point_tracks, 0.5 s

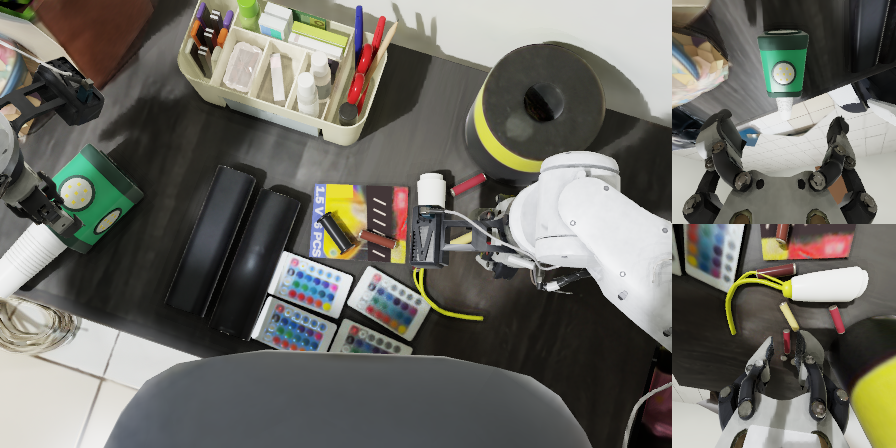R 184 24 1029, -20 15 97, 6 -98 17, 30. L -330 -37 914, -1 18 98, 72 69 -12, 116. Camera 1065, 0 -17 -99
0: (526.2, 229.3, 0.913)
1: (484.3, 263.3, 1.025)
2: (485.6, 223.6, 1.033)
10: (-8.1, 162.3, 0.796)
11: (77.4, 232.4, 0.906)
12: (-5.8, 148.3, 0.922)

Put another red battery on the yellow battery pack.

0: (539.1, 231.6, 0.928)
1: (499.5, 265.6, 1.040)
2: (499.2, 226.0, 1.048)
10: (-8.0, 162.4, 0.796)
11: (77.5, 232.7, 0.906)
12: (-5.8, 148.4, 0.923)
